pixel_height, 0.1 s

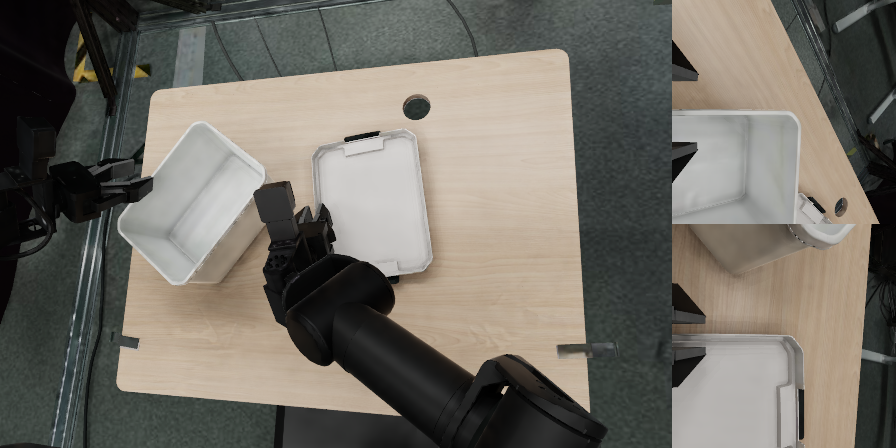R -248 771 191, -7 74 66, 100 1 9, 18. L -517 656 247, 45 77 45, 76 -8 -64, 46. Camera 811, -26 94 21, 96 26 0

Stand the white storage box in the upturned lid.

R315215040500500500505 L149175135500500499501
